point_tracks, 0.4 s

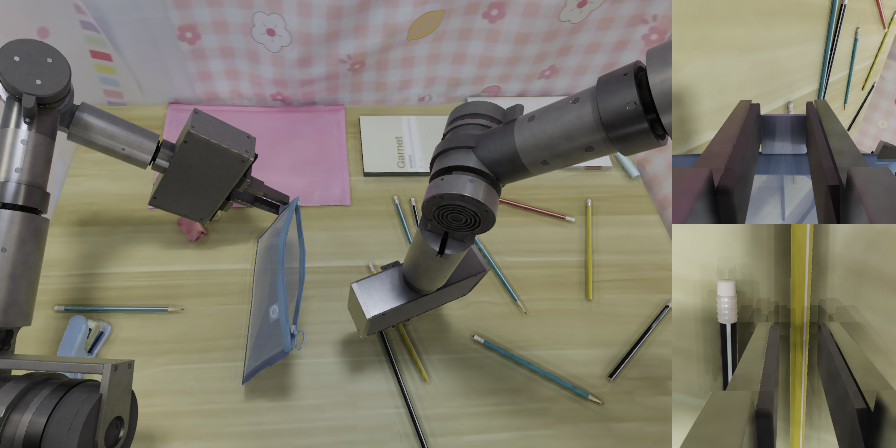R 90 133 573, -2 49 87, 92 -33 20, 14. L -87 -31 591, 80 33 49, 59 -54 -60, 16. Camera 586, 2 -49 -87
0: (415.4, 287.8, 0.469)
1: (388.7, 321.8, 0.570)
2: (409.7, 313.1, 0.577)
10: (197.0, 170.4, 0.531)
11: (282.8, 195.8, 0.580)
12: (270.5, 209.7, 0.601)

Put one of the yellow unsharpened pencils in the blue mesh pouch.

0: (415.0, 288.9, 0.472)
1: (388.6, 322.5, 0.573)
2: (409.0, 314.0, 0.580)
10: (197.1, 170.3, 0.531)
11: (280.0, 198.9, 0.585)
12: (273.2, 206.7, 0.597)
